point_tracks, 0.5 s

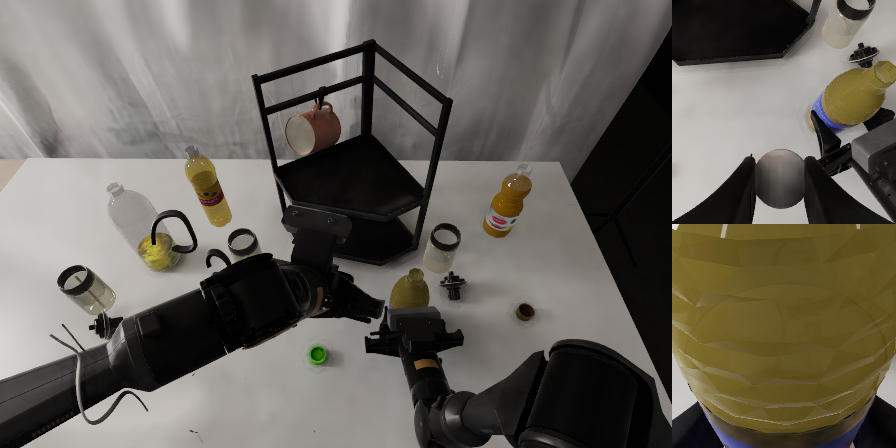R 128 164 702, -5 -46 89, 100 -7 2, 64. L -3 85 524, 29 11 95, 92 24 -31, 29. Camera 717, -3 -62 -79
0: (421.5, 364.3, 0.596)
1: (382.7, 314.6, 0.701)
2: (427.9, 311.3, 0.703)
10: (300.7, 290.9, 0.410)
11: (350.2, 290.7, 0.517)
12: (317.4, 280.6, 0.532)

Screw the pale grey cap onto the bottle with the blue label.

0: (421.5, 364.2, 0.596)
1: (393.6, 313.7, 0.702)
2: (417.2, 312.0, 0.703)
10: (360.3, 300.3, 0.411)
11: (396.9, 292.8, 0.519)
12: (365.7, 281.2, 0.532)
